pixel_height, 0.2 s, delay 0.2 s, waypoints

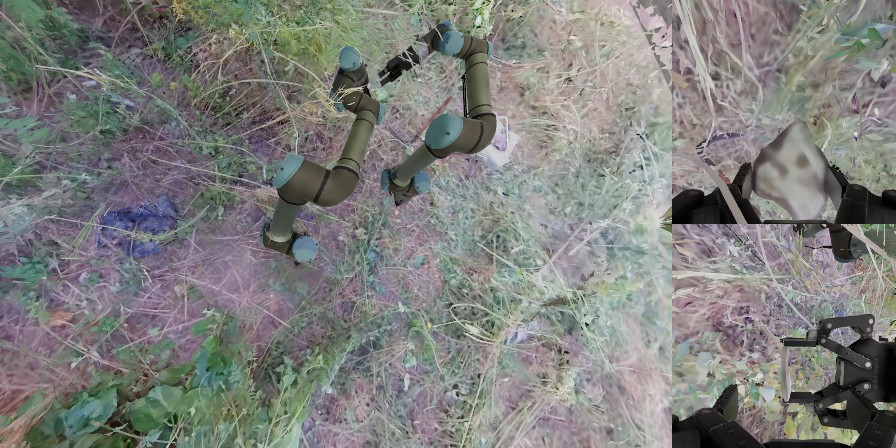R 428 885 760, -71 57 -41, -49 -82 -28, 87. L 370 931 726, 49 82 29, -50 0 87, 65. Camera 1243, 24 97 10, 97 -24 0

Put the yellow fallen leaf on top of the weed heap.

R370089324500500500501 L365092312500499501484
